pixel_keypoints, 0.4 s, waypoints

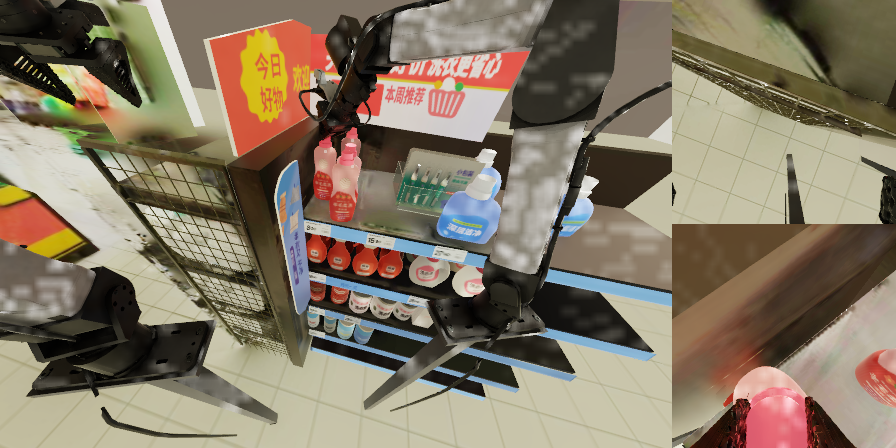R -29 -251 530, -44 21 87, 79 -37 49, 27. L -375 -204 299, -11 37 92, 99 -2 13, 94. Camera 367, 6 -76 -65

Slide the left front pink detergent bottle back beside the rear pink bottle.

R511321505485372508495369500 L146138499
